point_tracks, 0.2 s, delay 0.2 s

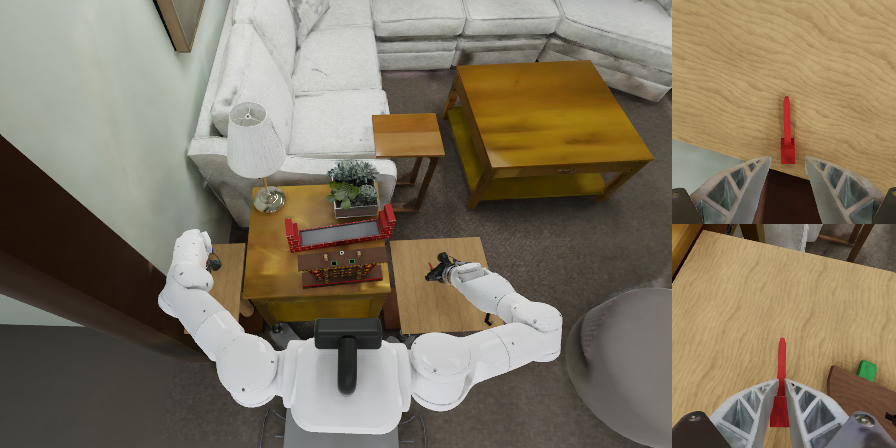R 400 194 1427, -15 2 99, 95 -26 15, 12. L -541 241 1405, -23 58 79, 43 78 -45, 26. Camera 1389, -1 -50 -87
0: (448.4, 275.5, 1.309)
1: (431.1, 273.0, 1.425)
2: (438.3, 270.8, 1.430)
10: (197.7, 270.3, 1.311)
11: (201.7, 289.5, 1.395)
12: (198.7, 279.6, 1.415)

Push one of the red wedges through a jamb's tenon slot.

0: (447.0, 273.0, 1.300)
1: (430.3, 269.8, 1.417)
2: (434.7, 268.3, 1.420)
10: (197.8, 270.3, 1.311)
11: (201.7, 289.4, 1.395)
12: (198.8, 279.7, 1.415)
